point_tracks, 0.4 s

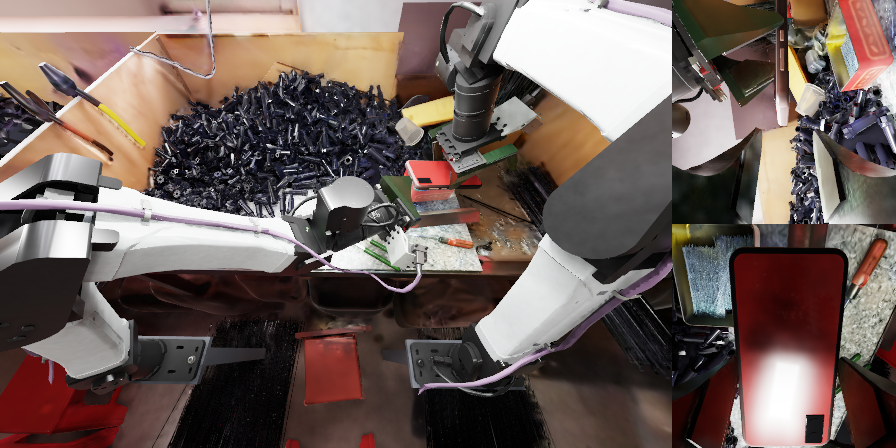R 247 -119 463, 39 44 81, 16 84 -53, 79. L 138 -71 431, 86 -33 39, -18 52 83, 42. Camera 505, -1 -52 -86
0: (450.2, 126.2, 0.366)
1: (438.0, 155.5, 0.490)
2: (457.8, 186.9, 0.437)
10: (354.7, 207.1, 0.385)
11: (396.5, 199.2, 0.457)
12: (409.9, 179.3, 0.405)

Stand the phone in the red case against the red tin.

0: (449.3, 126.9, 0.369)
1: (441.2, 162.1, 0.481)
2: (452.7, 180.3, 0.450)
10: (354.7, 207.1, 0.385)
11: (396.5, 199.1, 0.457)
12: (409.8, 179.4, 0.405)
